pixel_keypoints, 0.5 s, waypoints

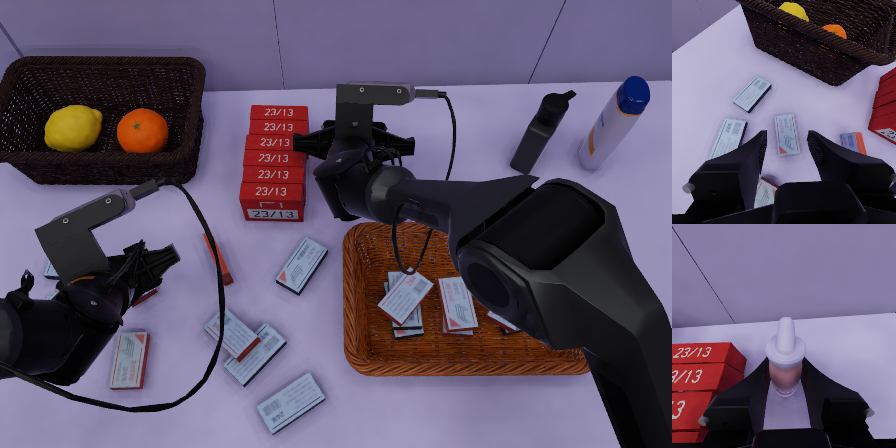R 26 -141 791, 3 -45 89, 100 4 -2, 35. L -272 60 668, -26 -11 96, 87 -45 18, 53. Camera 685, 0 -47 -88

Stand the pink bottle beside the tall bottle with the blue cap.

R517383472503343475533345475 L285585553315539545259588535
